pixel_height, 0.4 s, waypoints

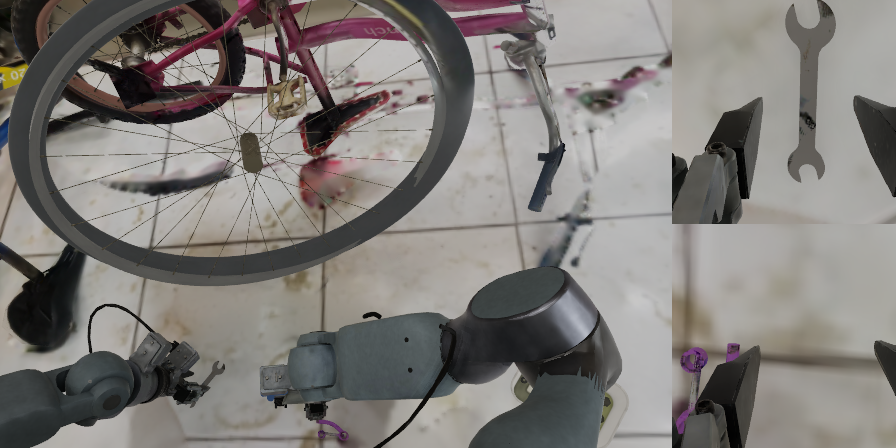R -214 1030 123, -23 97 -1, -10 -2 99, 62. L -458 1033 152, 11 98 15, 79 0 -61, 48. Camera 1068, -14 89 43, 99 16 0

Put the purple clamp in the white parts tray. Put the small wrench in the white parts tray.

R328428037499505493499 L199381035500500500499
